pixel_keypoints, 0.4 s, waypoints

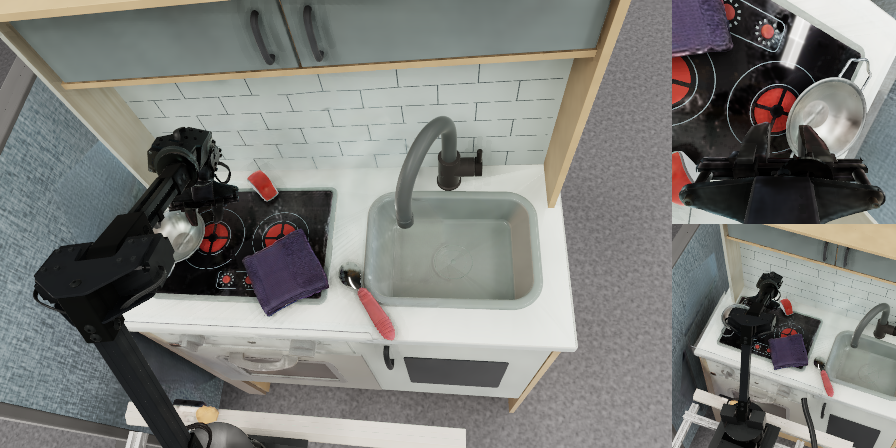R -196 -13 779, -13 56 82, -95 17 -27, 27. Camera 764, -19 -46 -87

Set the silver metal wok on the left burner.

R367428555385499546357505546
